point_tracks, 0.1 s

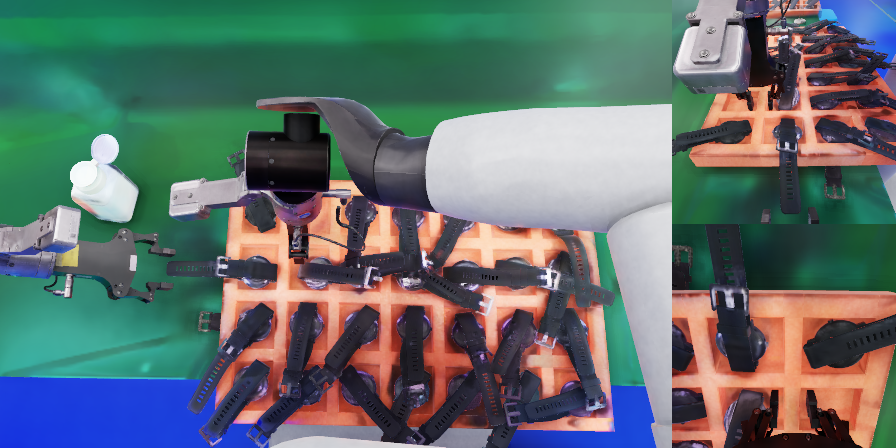R -47 18 847, -2 30 95, 3 -95 31, 28. L -234 60 837, 83 15 54, 2 96 -29, 39. Camera 866, -6 -30 -95
0: (297.4, 207.8, 0.732)
1: (300.5, 253.9, 0.839)
2: (302.0, 220.3, 0.854)
10: (66.3, 257.8, 0.772)
11: (159.8, 290.5, 0.828)
12: (162.7, 247.6, 0.846)

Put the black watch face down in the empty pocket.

0: (297.3, 209.7, 0.736)
1: (300.6, 255.6, 0.843)
2: (302.1, 221.7, 0.857)
10: (58.8, 257.5, 0.772)
11: (152.9, 290.6, 0.828)
12: (156.0, 246.9, 0.845)
